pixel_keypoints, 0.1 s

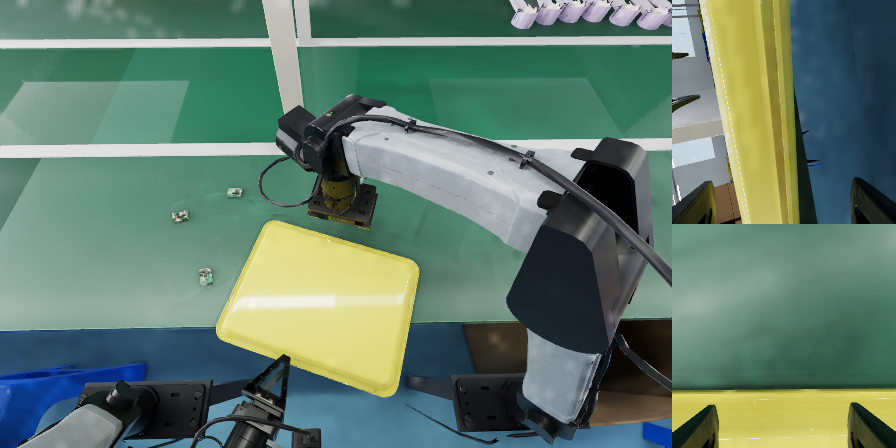R 16 -13 546, 7 34 94, 96 22 -15, 63. L -89 248 477, 36 -63 69, -16 69 71, 68. Camera 552, 1 -45 -89

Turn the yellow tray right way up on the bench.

R528422440506460455546475458 L415829510457720503458694513
